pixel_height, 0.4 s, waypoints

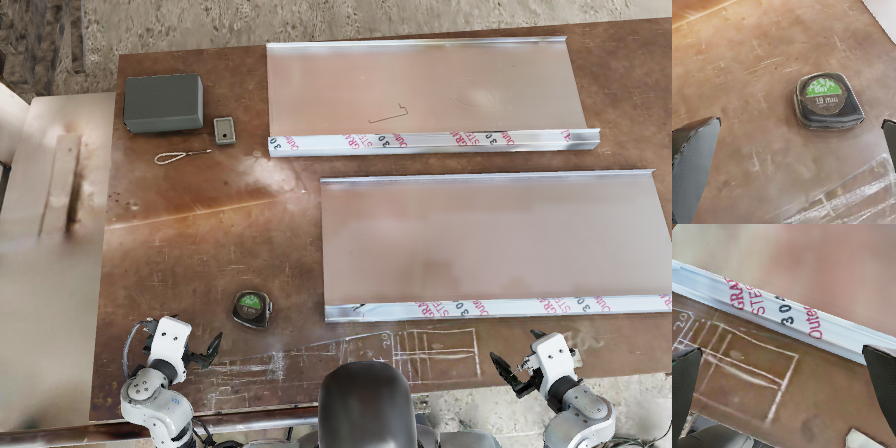R 317 929 148, -39 59 71, 90 6 44, 82. L -245 943 181, 29 60 75, 93 2 -37, 82. Camera 1126, 0 93 38, 100 0 0

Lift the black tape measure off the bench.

L216320145490555519500
